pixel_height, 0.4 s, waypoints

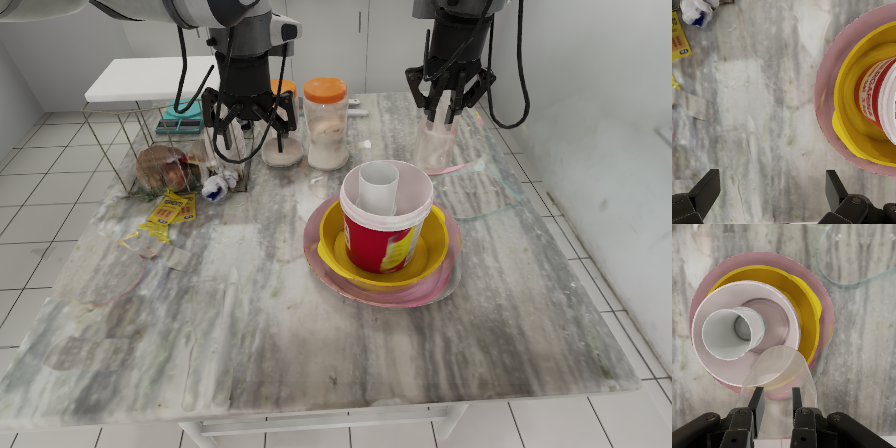R 170 343 572, -2 100 1, 100 2 1, 26. L -146 390 566, -4 100 -1, 100 4 -3, 88. Camera 717, -1 72 70, 100 1 0

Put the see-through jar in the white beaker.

R402108384499504499540 L222157323501498496501
